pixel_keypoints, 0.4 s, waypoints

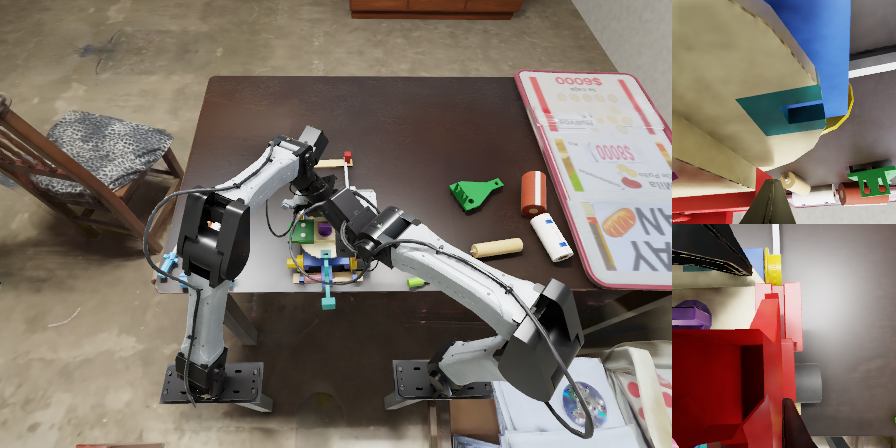R 47 30 771, -4 -1 100, 100 -4 4, 8. L 10 -25 875, 55 51 66, 21 -85 49, 0. Camera 843, 2 -51 -86

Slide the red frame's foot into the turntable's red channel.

R528520517517518515526517514 L475448504505486502503495501
